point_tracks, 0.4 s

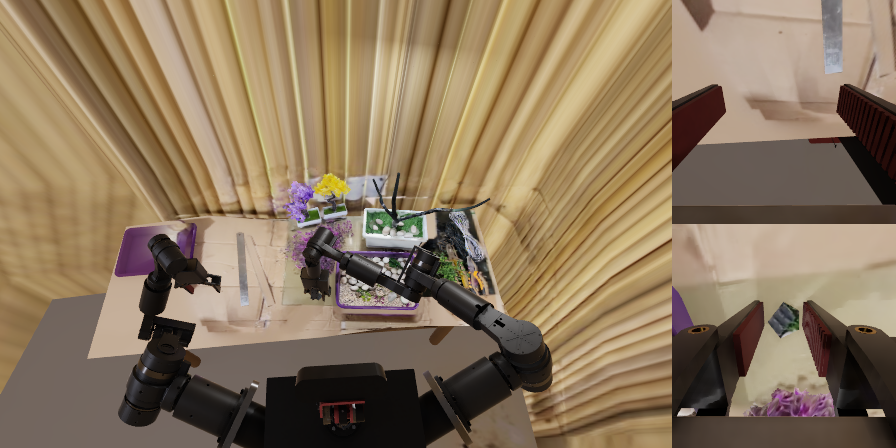R -68 286 1429, 2 53 85, -99 -10 9, 33. L -457 236 1286, 4 51 86, 100 -6 -2, 86. Camera 1385, -2 -52 -85
0: (316.6, 285.0, 1.327)
1: (325.4, 297.6, 1.427)
2: (312.0, 296.0, 1.431)
10: (193.5, 277.8, 1.183)
11: (221.3, 289.9, 1.285)
12: (191.6, 291.6, 1.287)

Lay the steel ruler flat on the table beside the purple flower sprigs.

0: (316.6, 281.6, 1.296)
1: (325.7, 294.7, 1.396)
2: (311.7, 293.1, 1.401)
10: (199.4, 270.9, 1.204)
11: (222.4, 283.3, 1.307)
12: (201.2, 285.0, 1.308)
